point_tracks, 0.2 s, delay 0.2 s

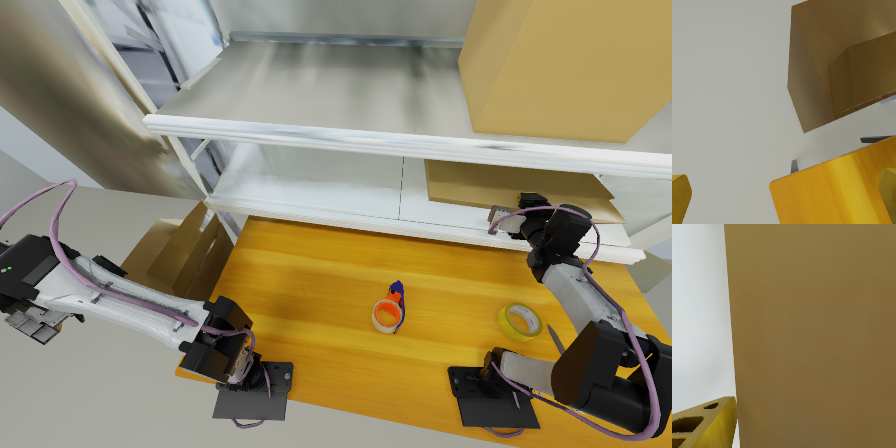R 514 -50 719, 13 -61 78, -3 -79 -61, 56. L -492 147 495, -49 36 79, 44 -68 58, 94. Camera 800, -2 -63 -78
0: (538.6, 233.5, 0.626)
1: (512.4, 217.3, 0.743)
2: (523.2, 194.9, 0.696)
10: (60.3, 290.3, 0.399)
11: (111.2, 276.1, 0.528)
12: (50.6, 326.5, 0.461)

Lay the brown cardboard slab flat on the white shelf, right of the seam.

0: (531.7, 232.8, 0.654)
1: (509.2, 216.6, 0.765)
2: (514.1, 205.2, 0.745)
10: (60.2, 290.2, 0.399)
11: (111.1, 276.0, 0.528)
12: (50.5, 326.4, 0.461)
